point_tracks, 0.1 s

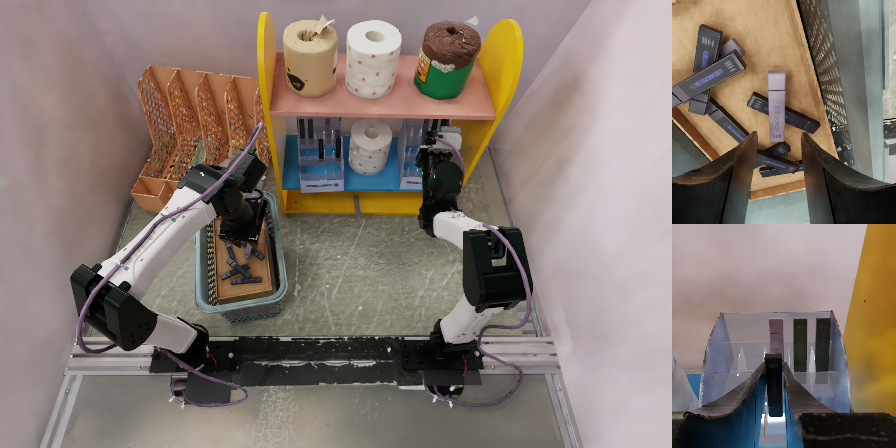R 241 -228 948, 5 -95 31, 100 6 1, 13. L -207 42 852, 4 29 96, 99 14 -8, 35. Camera 951, 3 -51 -86
0: (429.9, 178.5, 0.911)
1: (422.2, 136.2, 0.948)
2: (434.7, 136.9, 0.948)
10: (231.6, 227.2, 0.737)
11: (259.0, 243.4, 0.850)
12: (236.3, 240.1, 0.854)

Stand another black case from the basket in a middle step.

0: (428.6, 181.3, 0.918)
1: (423.1, 140.2, 0.959)
2: (430.6, 140.6, 0.959)
10: (234.2, 230.0, 0.752)
11: (258.6, 248.8, 0.863)
12: (236.0, 245.3, 0.866)
